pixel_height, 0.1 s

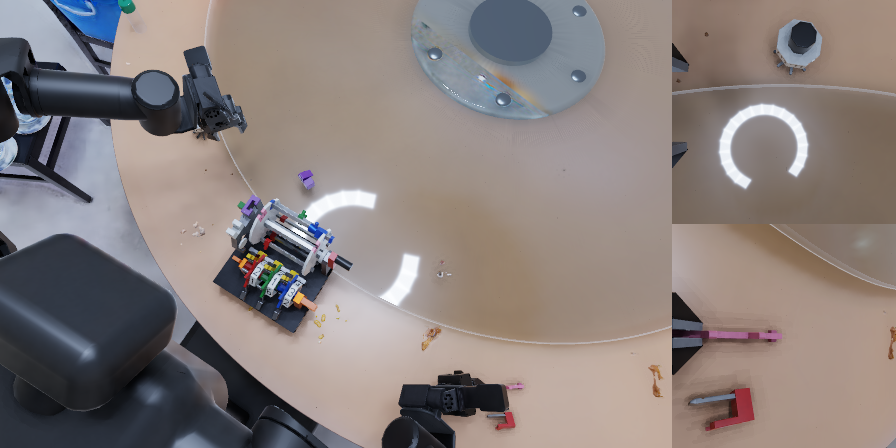R 318 987 -73, 71 71 4, 6 -1 -100, 6. L -259 876 514, -5 99 17, 94 -1 34, 52. Camera 1010, 0 95 30, 100 0 0

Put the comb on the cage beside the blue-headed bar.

R479390023500500500494 L215124136502503501501
